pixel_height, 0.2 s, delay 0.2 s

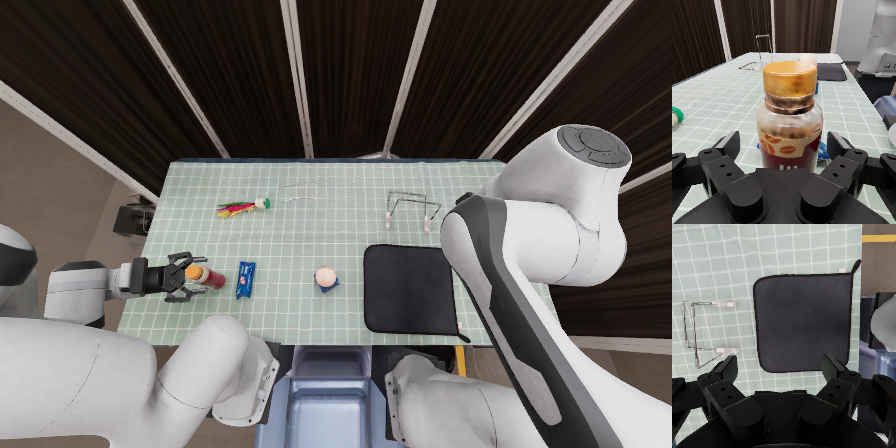R 275 534 188, 1 100 3, -9 3 -100, 85. L -393 756 149, 94 28 18, 18 1 -98, 85. Camera 858, 0 92 39, 100 -1 0

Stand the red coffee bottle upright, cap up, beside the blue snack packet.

L172276162499500499501
